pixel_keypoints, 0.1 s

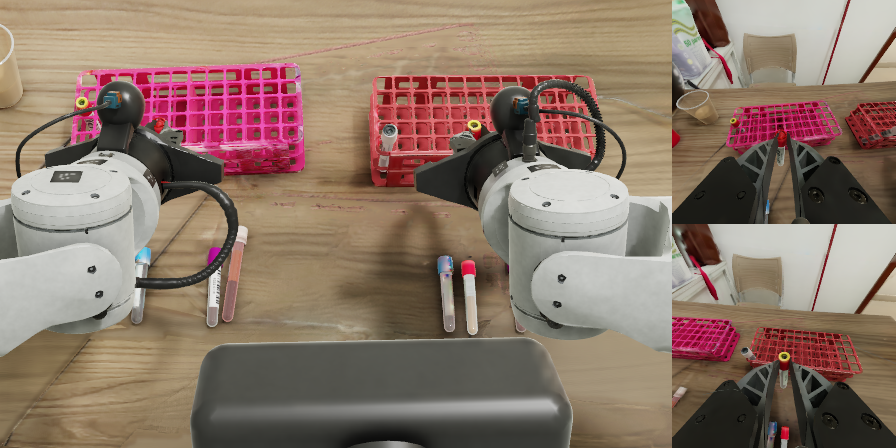R 131 -85 823, -10 -40 91, 99 -10 7, 15. L -169 -90 826, 3 -41 91, 100 5 -1, 14. Camera 852, 2 -46 -89

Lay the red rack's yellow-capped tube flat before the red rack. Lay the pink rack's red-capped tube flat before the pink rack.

R682433502639418514659415512 L292424499337409510307407510
